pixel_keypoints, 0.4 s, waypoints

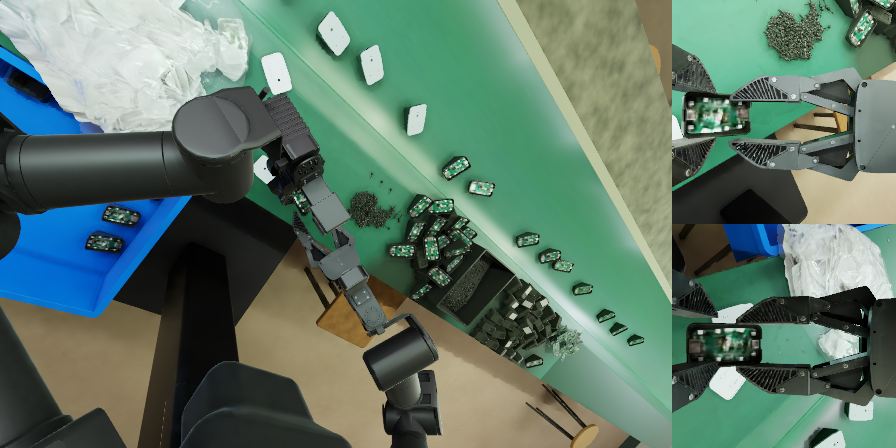R -56 -31 683, -52 -82 24, 85 -51 13, 41. L -71 -63 654, -4 20 98, -84 52 -14, 42. Camera 714, 35 36 -86

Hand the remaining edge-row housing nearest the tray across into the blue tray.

R503550500456493497490463501 L460420500460456504469449495
